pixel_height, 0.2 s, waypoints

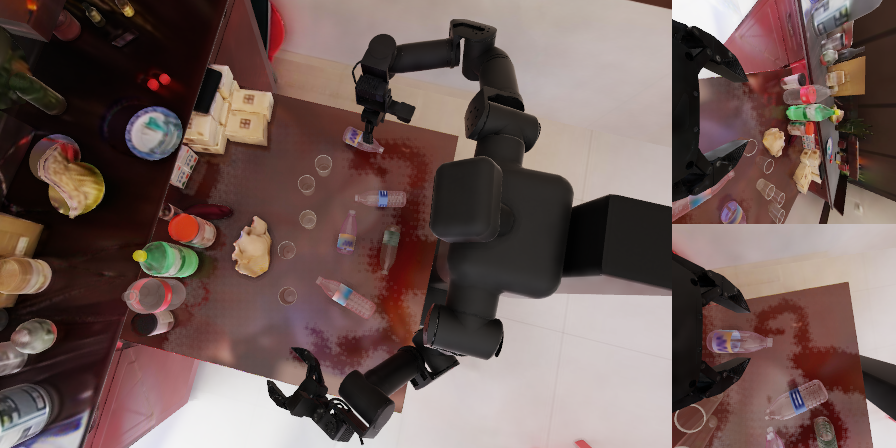R 134 1252 538, 11 99 -11, -43 -5 -90, 84. L -159 1103 -197, -66 56 50, 60 0 80, 101. Camera 1349, 0 99 17, 100 0 0

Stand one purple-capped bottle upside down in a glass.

R370133088500500500499 L280359247499503500483
